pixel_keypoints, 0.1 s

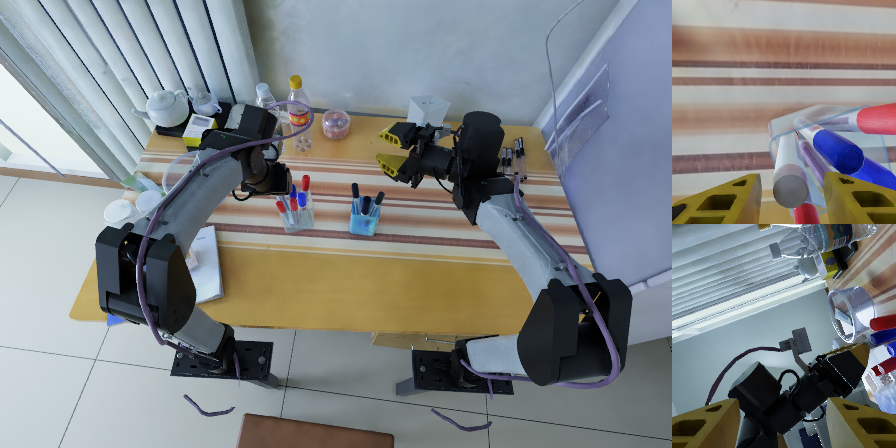R 92 -151 692, -86 -34 38, 1 74 67, 43. L -137 -84 805, 14 13 98, 99 -3 -14, 32. Camera 826, 1 -47 -88

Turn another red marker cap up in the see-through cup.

R606410500548361497546408503 L423429513451448512432450511
